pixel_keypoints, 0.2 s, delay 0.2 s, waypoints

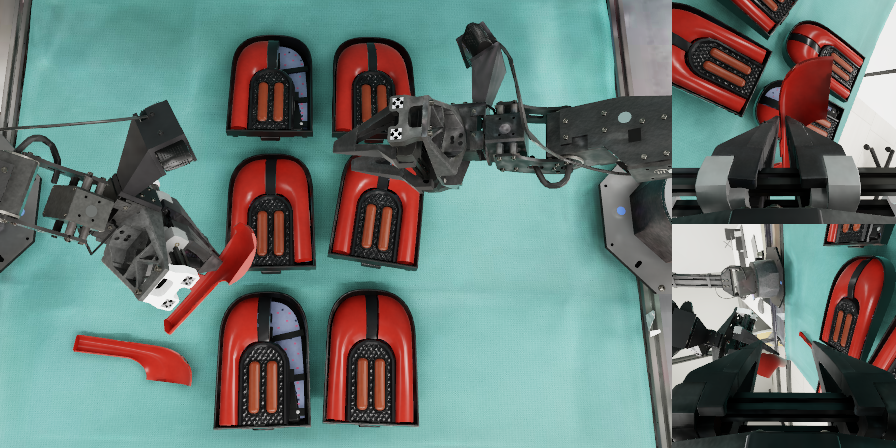R 18 -73 624, -92 2 38, 37 25 89, 46. L -131 36 626, 61 31 73, 44 63 -64, 4. Camera 791, 1 -23 -97

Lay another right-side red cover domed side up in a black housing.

R648412538529395471532428488 L303449530417500497411488497
